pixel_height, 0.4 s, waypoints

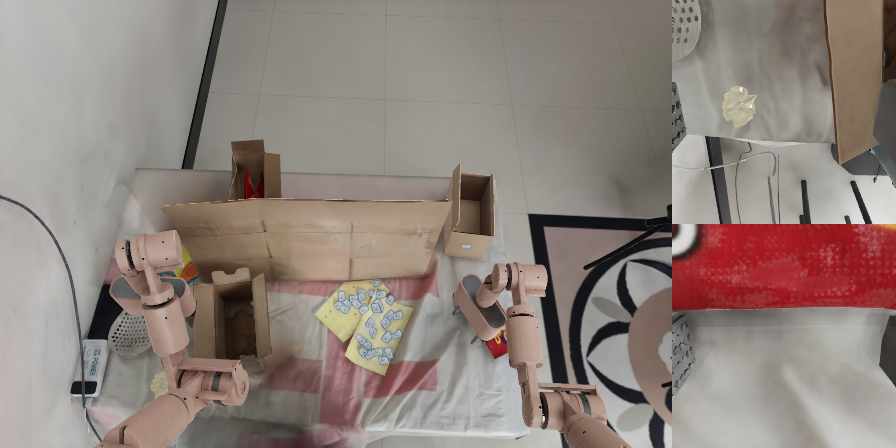R 356 1377 467, -1 100 0, 44 0 -90, 82. L -375 1156 405, -2 100 -1, 100 2 -3, 82. Camera 1398, 0 87 49, 100 0 0

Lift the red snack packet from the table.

R476324020501500500500 L171319244
